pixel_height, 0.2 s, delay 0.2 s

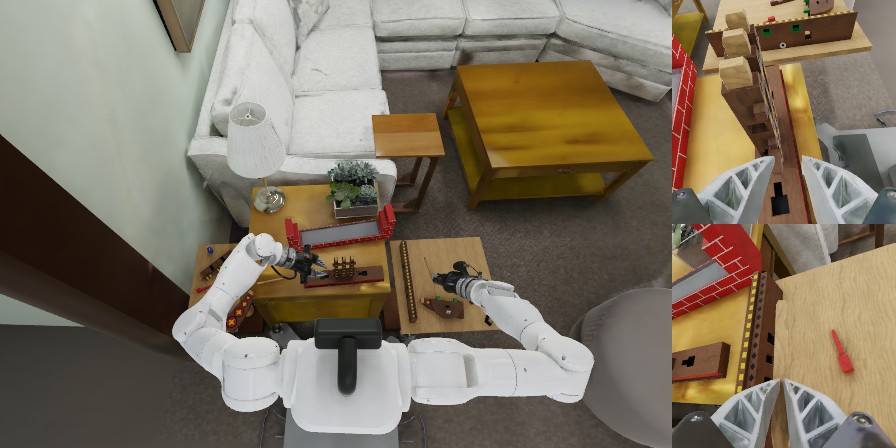R 360 1269 486, -42 73 54, 88 46 7, 11. L -63 1248 510, 72 70 1, -5 7 -100, 21. Camera 1389, -1 87 50, 100 1 0

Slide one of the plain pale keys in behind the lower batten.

R424278140499488512489 L325270170508515500499
